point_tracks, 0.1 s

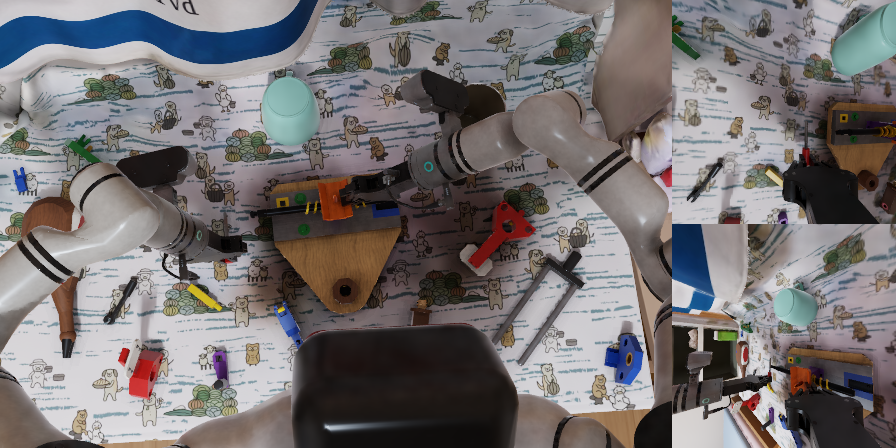R 20 -36 895, -68 26 68, 71 5 70, 4. L -165 49 926, 20 22 95, 97 -19 -16, 12. Camera 964, 0 -20 -98
0: (412.7, 173.8, 0.813)
1: (343.7, 198.7, 0.886)
2: (355.3, 200.0, 0.903)
10: (193.3, 240.6, 0.812)
11: (236.7, 254.4, 0.924)
12: (216.8, 258.2, 0.929)

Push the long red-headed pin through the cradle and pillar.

0: (412.7, 173.8, 0.812)
1: (344.7, 198.8, 0.887)
2: (354.2, 199.8, 0.901)
10: (217.9, 258.5, 0.805)
11: (266.1, 268.0, 0.913)
12: (254.3, 270.7, 0.919)
